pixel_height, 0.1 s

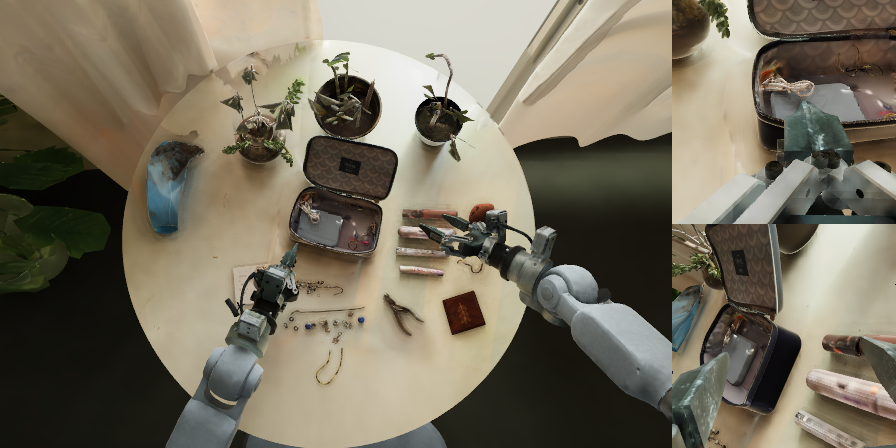R 197 1250 263, -73 44 52, 66 65 38, 83. L -82 1265 214, 34 41 85, 93 1 -37, 0. Camera 1353, 0 98 20, 100 0 0

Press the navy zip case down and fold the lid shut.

R423207100505499499501 L303241083497503501500
